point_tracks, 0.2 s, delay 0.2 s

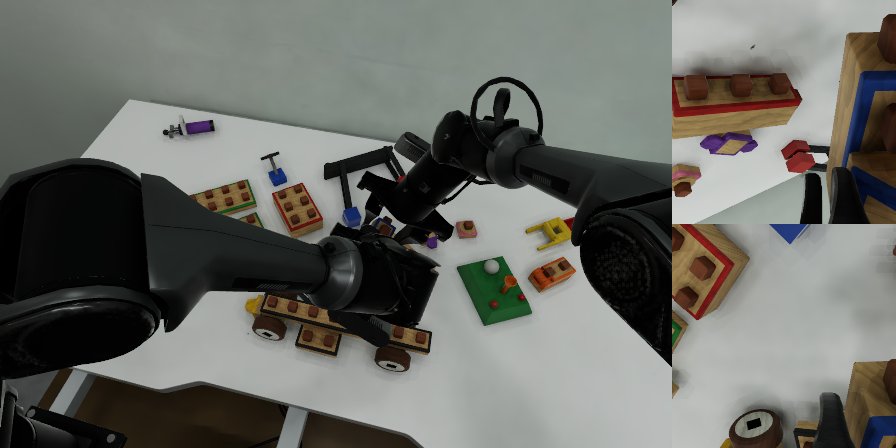R 71 8 630, -36 46 81, 84 53 7, 47. L 56 38 595, -2 -10 99, -84 -53 -7, 31. Camera 643, 0 -57 -82
0: (425.2, 187.1, 0.533)
1: (364.3, 217.7, 0.627)
2: (401.1, 241.2, 0.632)
10: (386.9, 267.8, 0.476)
11: (360.2, 241.1, 0.594)
12: (389.8, 259.7, 0.597)

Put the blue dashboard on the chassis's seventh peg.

0: (422.0, 190.1, 0.539)
1: (362.2, 220.0, 0.633)
2: (398.3, 243.0, 0.638)
10: (387.0, 268.0, 0.476)
11: (369.2, 246.8, 0.595)
12: (380.9, 254.1, 0.596)
